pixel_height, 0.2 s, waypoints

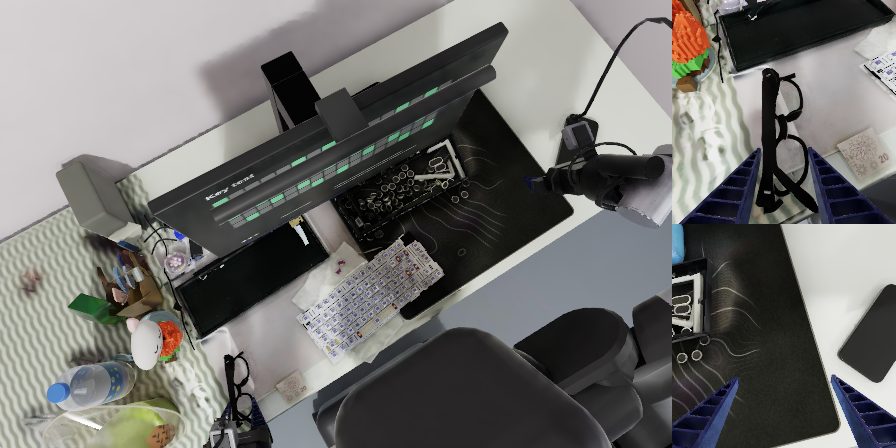R 458 914 336, -19 87 46, 95 4 32, 95. L -192 964 -144, -13 64 76, 99 0 17, 48. Camera 1014, 0 97 23, 100 0 0

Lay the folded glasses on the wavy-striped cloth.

R558166095498518498502 L230413043500484500493
